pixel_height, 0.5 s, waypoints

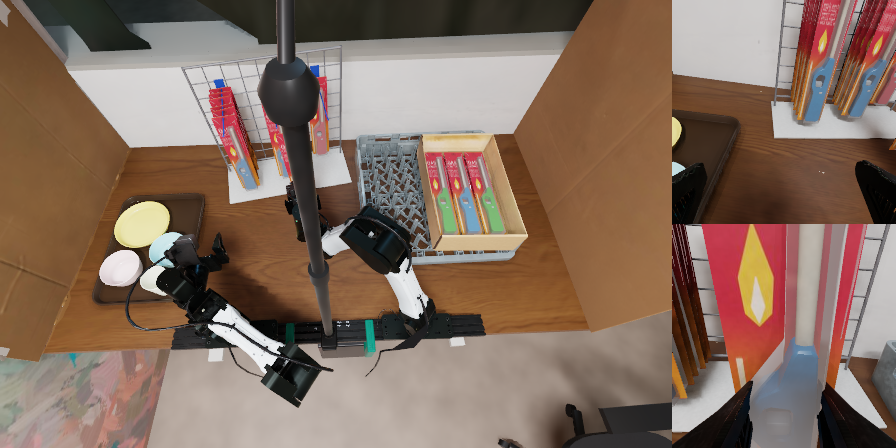R -117 795 597, -15 0 99, 99 -6 15, 36. L -372 776 393, -10 13 99, 99 -12 11, 91. Camera 976, -1 87 49, 100 1 0

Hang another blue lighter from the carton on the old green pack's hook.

R291182180501495508464 L203240200500500500500
